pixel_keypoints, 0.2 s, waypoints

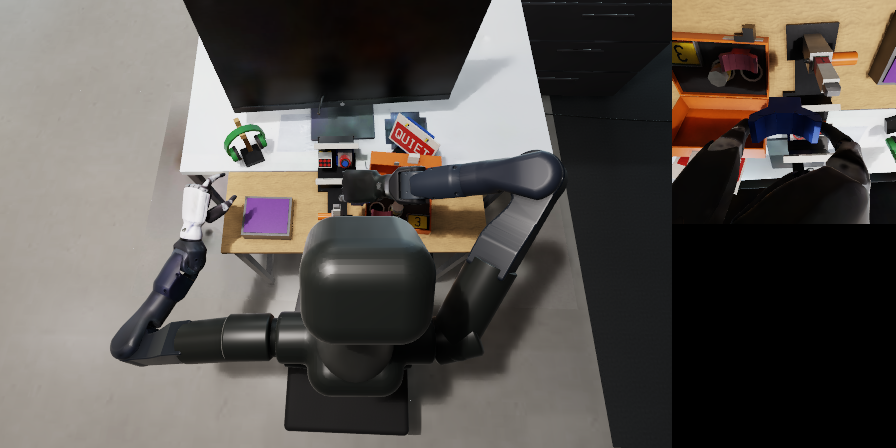R 59 -72 980, 2 -1 100, -100 -4 2, 65, tips 17 79 174, 18 157 187, 0 92 117, -19 97 119, -36 103 117. L -291 -100 977, 70 -55 46, -27 -80 -54, 59, tips -5 83 166, -4 157 177, 10 97 113, 24 100 112, 41 104 109. Camera 1138, -1 -31 -95

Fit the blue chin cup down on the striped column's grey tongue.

R513454490520460492504460491t500500500i500500500 L353480500385423498399465502t500501500i500499500l500500500
